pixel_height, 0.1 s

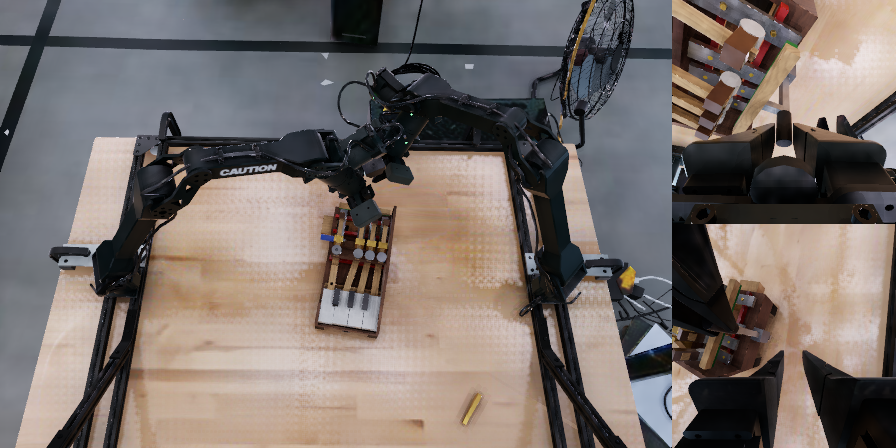R 108 952 561, -40 87 -30, -17 25 95, 20. L 83 914 492, 48 86 16, -35 1 94, 13. Camera 1040, 2 91 42, 100 -2 0

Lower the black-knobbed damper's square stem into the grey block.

R375174088500500500501 L366195120500500501487
